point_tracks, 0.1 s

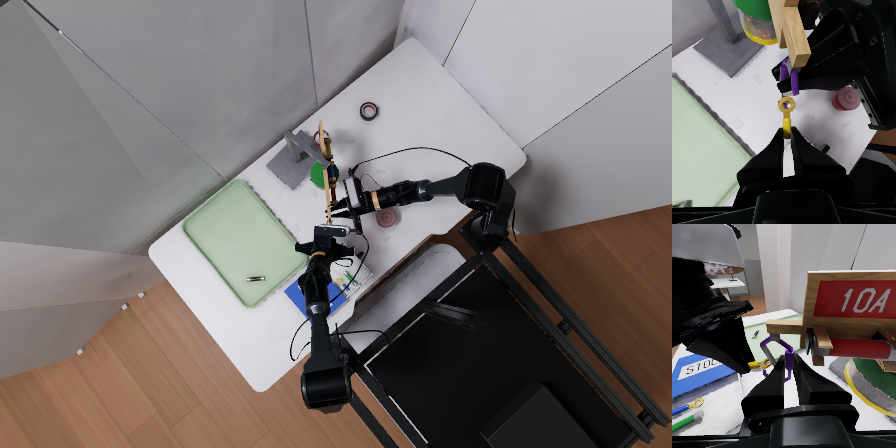R -18 -31 1139, -94 25 22, -23 -96 13, 10. L -22 37 1148, 13 -44 89, 99 7 -11, 9. Camera 1284, 0 -14 -99
0: (369.4, 202.4, 1.112)
1: (331.0, 218.4, 1.137)
2: (328.6, 208.5, 1.141)
10: (322.1, 257.8, 1.041)
11: (333.5, 236.9, 1.146)
12: (323.7, 236.2, 1.150)

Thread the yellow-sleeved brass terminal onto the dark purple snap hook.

0: (369.4, 202.4, 1.112)
1: (330.6, 216.8, 1.137)
2: (329.0, 210.2, 1.140)
10: (322.2, 258.6, 1.044)
11: (331.7, 237.3, 1.149)
12: (325.0, 237.1, 1.152)
